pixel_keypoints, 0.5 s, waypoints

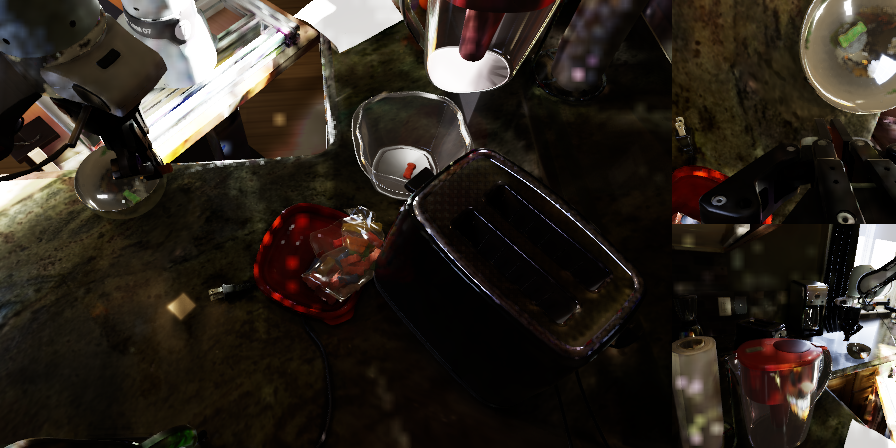R -236 -71 549, 0 45 89, -27 -86 44, 9. Camera 568, 0 -46 -89

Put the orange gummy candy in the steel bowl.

R213300533268406533268387525
